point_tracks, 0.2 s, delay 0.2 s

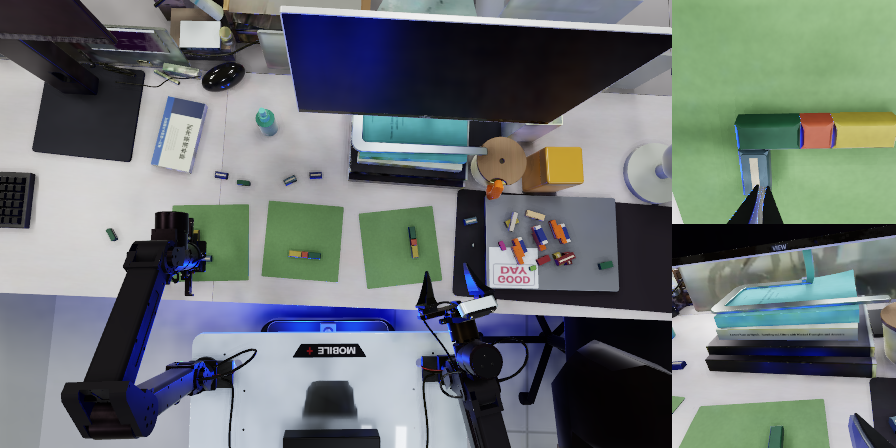R 238 104 804, -21 -96 17, 96 -18 20, 88. L -326 79 908, -2 8 100, 0 -100 8, 0. Camera 958, 3 -9 -100
0: (462.3, 328.9, 0.784)
1: (424.3, 277.5, 0.793)
2: (469.6, 267.3, 0.815)
10: (182.2, 256.7, 0.789)
11: (201.6, 252.3, 0.909)
12: (201.4, 260.6, 0.908)

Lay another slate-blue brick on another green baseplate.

10: (198.0, 238.5, 0.771)
11: (219.5, 235.6, 0.892)
12: (215.5, 243.1, 0.891)
